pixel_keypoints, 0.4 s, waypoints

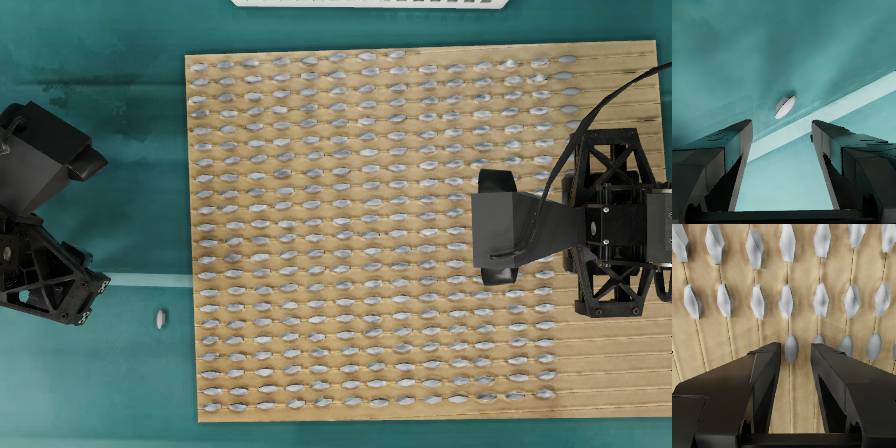R 225 -3 661, 3 -3 100, -4 -100 -3, 11. L -261 32 663, 5 7 100, 85 52 -8, 29. Camera 686, -3 -5 -100

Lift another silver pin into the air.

R788499500741523500740466500 L152543503243544504197552501
